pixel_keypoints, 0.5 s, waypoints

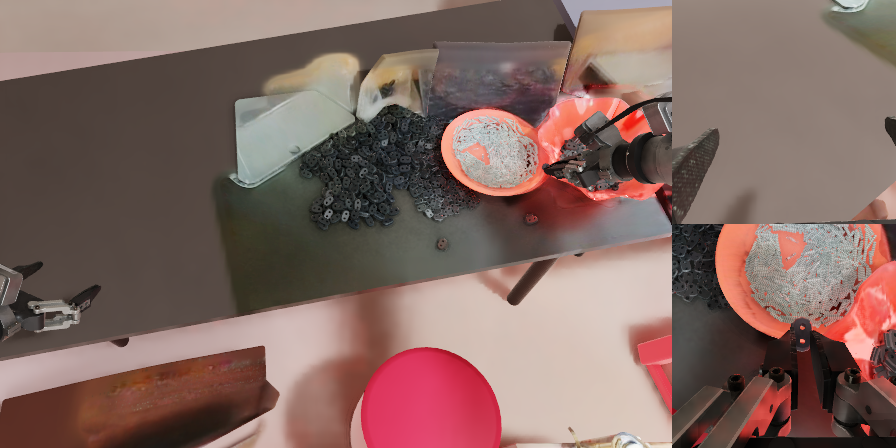R 357 -91 871, -32 -2 95, 78 -57 26, 13. L -401 78 798, 31 -36 88, 93 32 -19, 99. Camera 855, -4 -45 -89

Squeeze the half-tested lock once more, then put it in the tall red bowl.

R815360570753374566765365562 L170636500272597500205556500
